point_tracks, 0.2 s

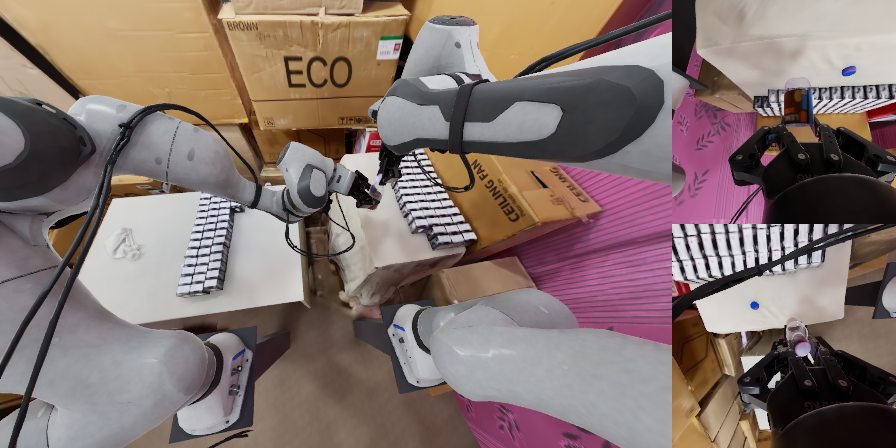R 141 -141 576, -7 44 89, 8 90 -44, 31. L 137 -97 662, 78 22 58, -7 -90 44, 47. Camera 904, 7 -44 -89
0: (396.2, 146.0, 0.468)
1: (380.7, 171.5, 0.587)
2: (383.7, 184.5, 0.564)
10: (349.7, 184.7, 0.592)
11: (373.4, 188.7, 0.677)
12: (376.6, 204.5, 0.647)

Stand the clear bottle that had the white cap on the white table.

0: (396.6, 146.6, 0.470)
1: (382.0, 175.7, 0.582)
2: (383.3, 180.9, 0.573)
10: (350.0, 184.5, 0.591)
11: (374.7, 193.0, 0.666)
12: (376.0, 199.4, 0.654)
